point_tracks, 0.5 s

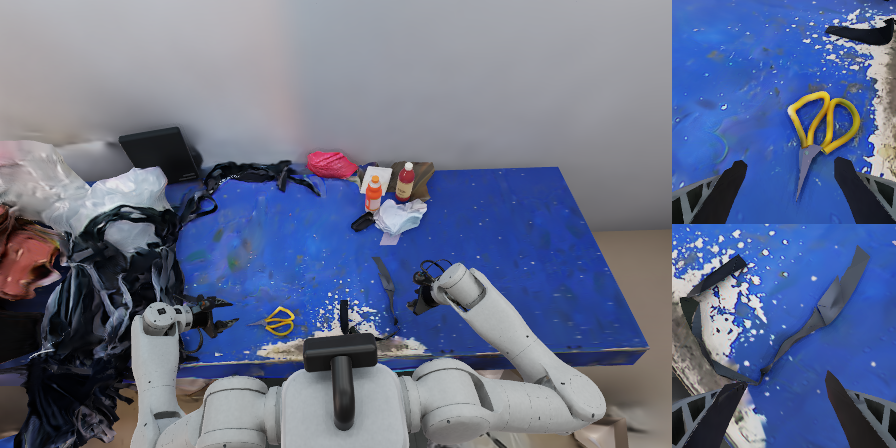R 244 236 1167, -31 31 90, 64 -63 44, 57. L -341 290 1217, 63 6 77, 49 73 -47, 61. Camera 1305, -2 -57 -82
0: (433.4, 292.9, 1.059)
1: (406.1, 307.2, 1.150)
2: (419.3, 289.6, 1.184)
10: (199.6, 316.3, 1.124)
11: (237.5, 322.1, 1.198)
12: (228.6, 301.4, 1.235)

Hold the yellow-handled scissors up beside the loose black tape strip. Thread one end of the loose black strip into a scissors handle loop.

0: (395.1, 299.6, 1.112)
1: (374.1, 308.2, 1.214)
2: (390.1, 296.0, 1.236)
10: (211.5, 311.2, 1.171)
11: (244.6, 324.7, 1.234)
12: (242.4, 304.7, 1.273)
